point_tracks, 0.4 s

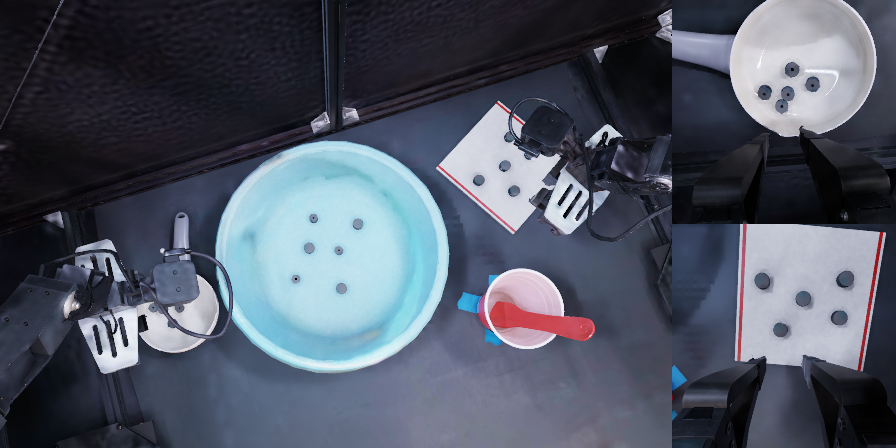R 299 -48 721, -19 5 98, 61 -77 16, 31. L -272 115 677, -1 20 98, 30 94 -19, 23. Camera 751, 0 -20 -98
0: (600.3, 178.9, 0.604)
1: (531.8, 204.2, 0.717)
2: (551.2, 177.4, 0.725)
10: (95.3, 304.4, 0.559)
11: (140.1, 323.2, 0.673)
12: (133.1, 292.9, 0.681)

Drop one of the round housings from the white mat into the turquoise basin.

0: (572.7, 178.5, 0.635)
1: (511.4, 202.7, 0.748)
2: (529.7, 177.4, 0.756)
10: (95.4, 304.4, 0.559)
11: (140.2, 322.9, 0.673)
12: (133.3, 293.3, 0.681)
